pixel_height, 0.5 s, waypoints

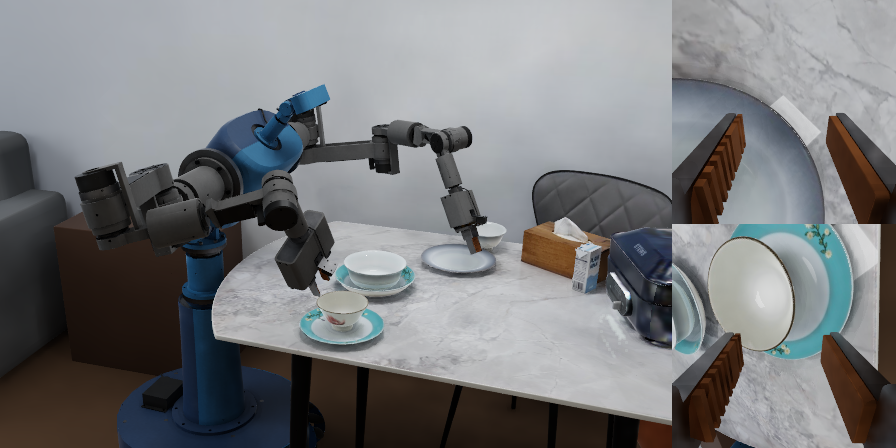R -33 646 1407, 25 87 43, -45 49 -75, 36. L 361 719 1785, 31 87 -39, -48 -22 -85, 36. Base. Head 0 67. Camera 796, 0 34 94, 100 0 0

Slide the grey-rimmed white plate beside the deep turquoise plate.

R320283150500500500499 L501257044515503476499 B500500500 E500499
